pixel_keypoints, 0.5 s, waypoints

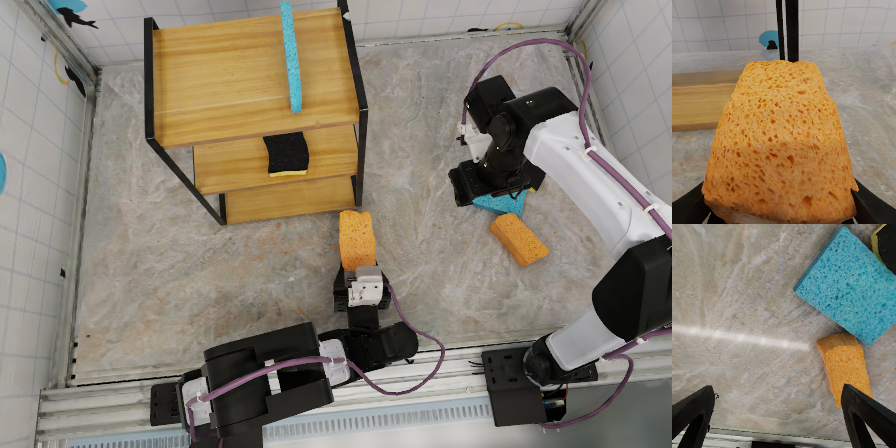R 259 -53 793, 2 36 93, 96 -26 7, 77. L 41 69 830, -6 -88 46, 100 -5 3, 54. Camera 873, -1 -32 -95

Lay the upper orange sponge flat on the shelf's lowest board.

R700441517652498512694466519 L489612497498521505465528505
